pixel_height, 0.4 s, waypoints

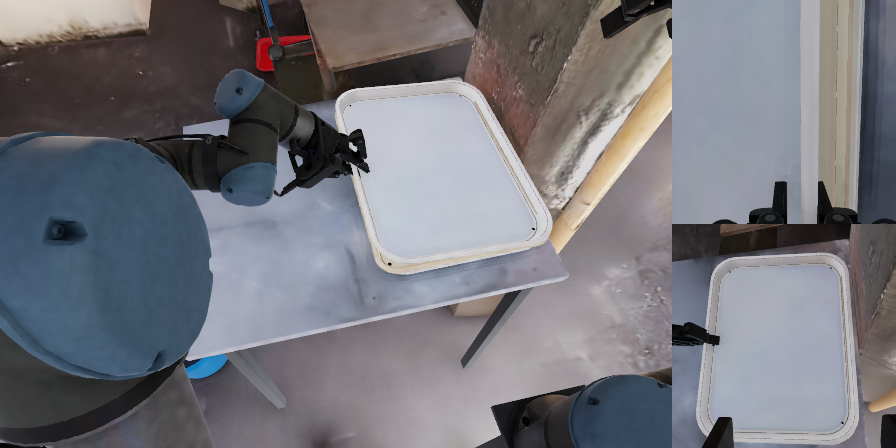R 312 255 419, -28 85 45, 95 20 23, 88. L 9 600 550, 58 79 18, -79 60 -10, 18. Camera 723, -6 82 57, 100 7 0

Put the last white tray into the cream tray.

L358170122500500500507
